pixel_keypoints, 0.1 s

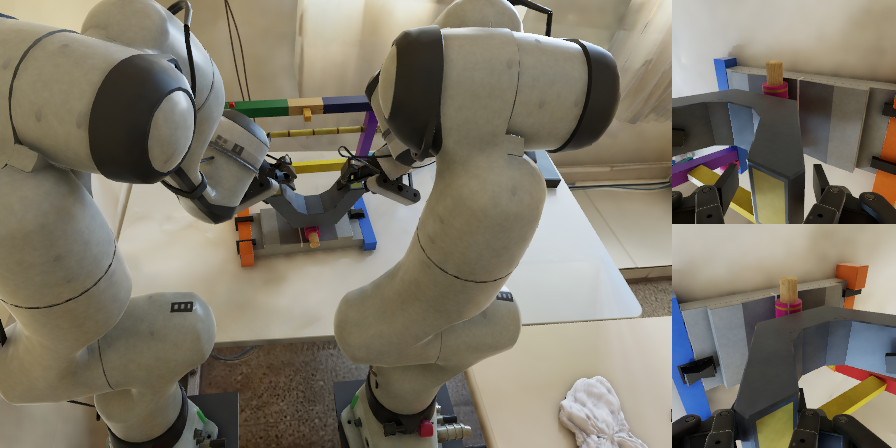R 28 -83 1107, -62 33 71, -78 -29 -55, 40. L -128 -70 1074, 38 31 87, -88 42 23, 66. Camera 922, 7 -67 -74

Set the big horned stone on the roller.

R548415507516449497509445517 L416423508428469507462442506
